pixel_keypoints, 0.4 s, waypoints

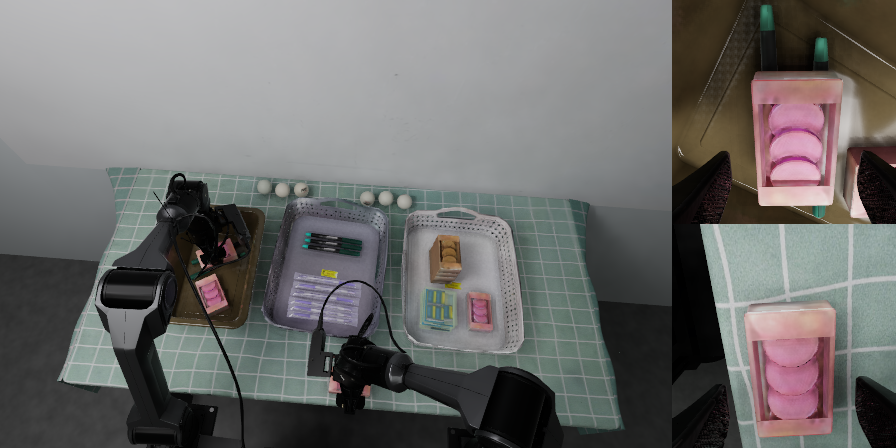R 32 326 888, 0 50 87, 11 -86 49, 70. L -294 58 1011, -2 49 87, 44 79 -43, 71. Camera 980, 2 -49 -87

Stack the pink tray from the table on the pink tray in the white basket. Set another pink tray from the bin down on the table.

R517719529511770525516700527 L369508526388568522375519524
